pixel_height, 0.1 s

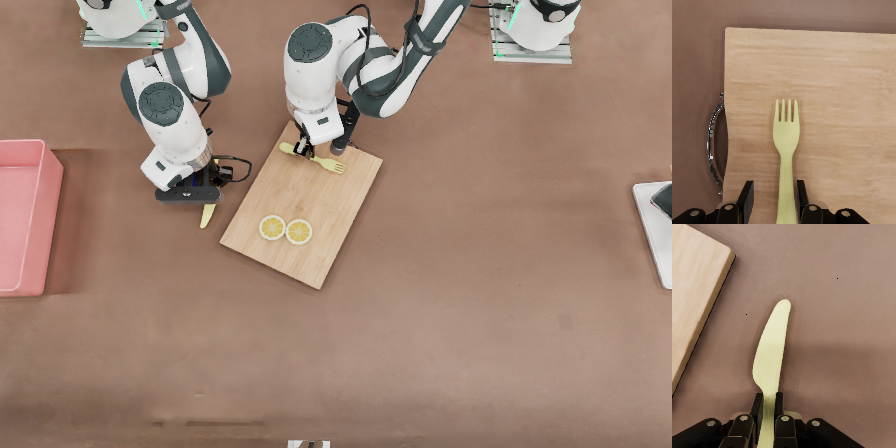R -264 1036 447, -1 100 2, -100 -1 -2, 14. L -33 995 532, 0 100 1, -39 0 -92, 40. Camera 1057, 2 94 33, 100 -2 0

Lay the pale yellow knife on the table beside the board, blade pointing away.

R208187021498502500486 L310148053500499499501
